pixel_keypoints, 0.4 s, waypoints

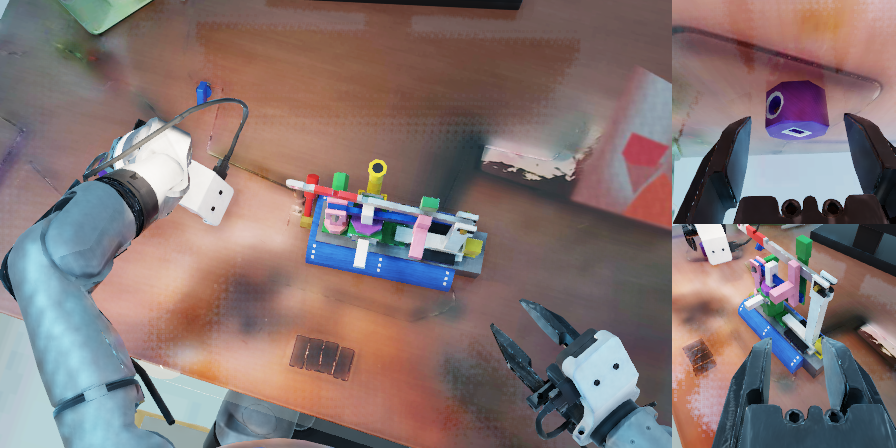R 166 90 777, -58 -64 50, 78 -61 14, 33. L -251 -62 973, -47 3 88, -34 92 -21, 62. Camera 961, 0 -23 -97

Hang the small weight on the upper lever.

R773790500654673500701616500 L309407514269466513295378512
